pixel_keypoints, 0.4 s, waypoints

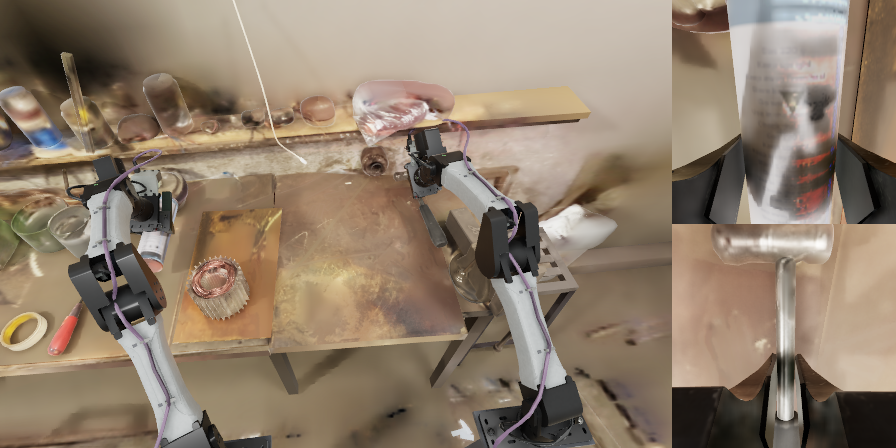R 242 -89 1052, -5 3 100, 97 -22 5, 14. L -471 15 944, -4 14 99, 100 -4 4, 65. Camera 807, -3 -63 -78

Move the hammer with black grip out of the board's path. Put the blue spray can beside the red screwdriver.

R594455520580465519587463517 L266551454305556457288557461
